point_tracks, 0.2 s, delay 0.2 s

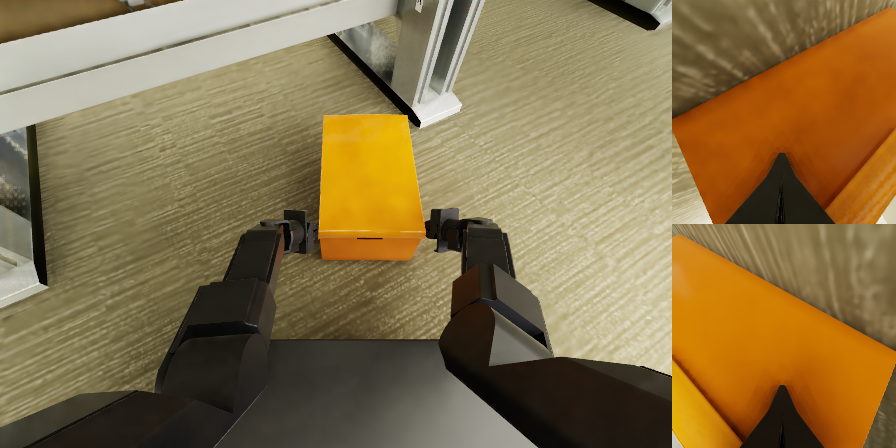R 217 2 773, -52 -14 84, 0 99 17, 0. L -49 6 777, 54 -14 83, -1 -99 -16, 0. Base. Camera 777, 0 -50 -87
0: (460.3, 232.6, 0.673)
1: (420.0, 221.0, 0.772)
2: (419.6, 228.6, 0.775)
10: (286.0, 234.0, 0.677)
11: (317.2, 222.3, 0.775)
12: (317.4, 229.9, 0.779)
base: (0.000, 0.000, 0.000)

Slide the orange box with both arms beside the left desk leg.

0: (457.3, 233.5, 0.674)
1: (417.1, 222.1, 0.772)
2: (416.7, 229.8, 0.775)
10: (288.3, 234.3, 0.678)
11: (319.6, 222.6, 0.775)
12: (319.7, 230.2, 0.778)
base: (0.000, 0.003, 0.010)
